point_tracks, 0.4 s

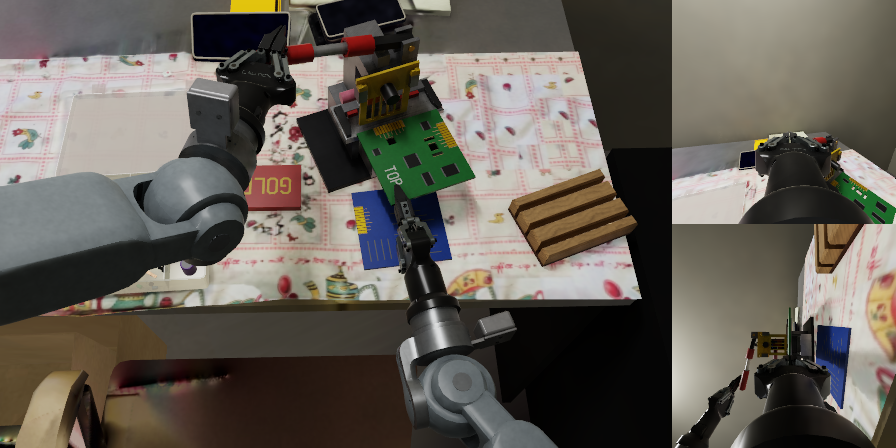R 87 -46 924, -20 -86 47, -1 48 88, 4. L -67 -236 810, 23 -76 61, 97 20 -12, 4. Camera 876, 0 -47 -88
0: (420.1, 267.5, 0.868)
1: (398.7, 186.6, 0.914)
2: (397.1, 195.6, 0.935)
10: (251.5, 94.1, 0.737)
11: (291.0, 32.9, 0.809)
12: (272.6, 29.7, 0.811)

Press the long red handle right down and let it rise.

0: (415.3, 259.0, 0.871)
1: (393.8, 179.6, 0.919)
2: (392.6, 187.2, 0.936)
10: (251.7, 94.1, 0.737)
11: (291.1, 32.8, 0.808)
12: (273.0, 29.6, 0.811)
